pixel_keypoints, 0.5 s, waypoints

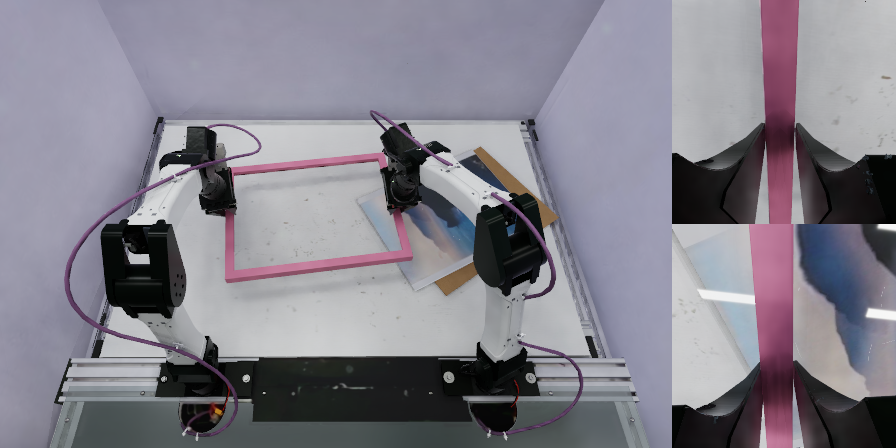R 148 -40 1017, -9 19 98, 99 -11 11, 20. L -264 -35 994, 5 14 99, 98 -19 -2, 21. Camera 934, 0 -51 -86

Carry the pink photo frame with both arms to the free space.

R515475502509487506517487501 L324457541356468535348469537
